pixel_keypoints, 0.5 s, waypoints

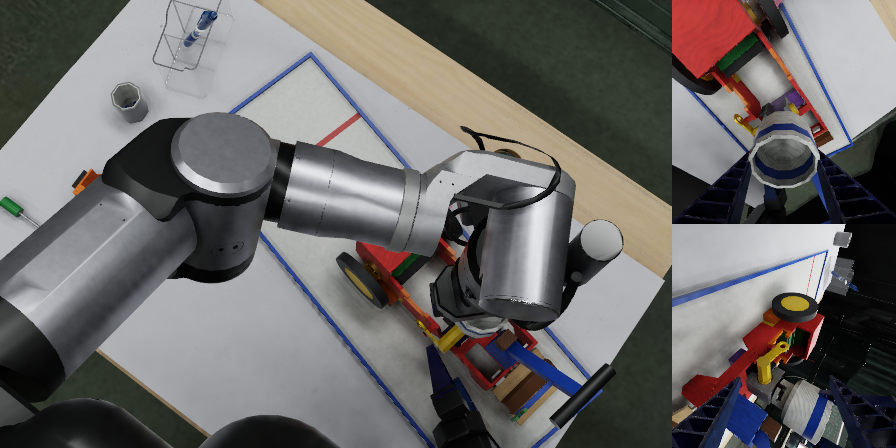R 123 166 1079, -30 -70 65, -40 -52 -75, 89. L 163 92 1054, 1 24 97, 99 -14 3, 60. Camera 1197, 0 -24 -97

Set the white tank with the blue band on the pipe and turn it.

R649852500622747502591687499 L662595500662634497628613503
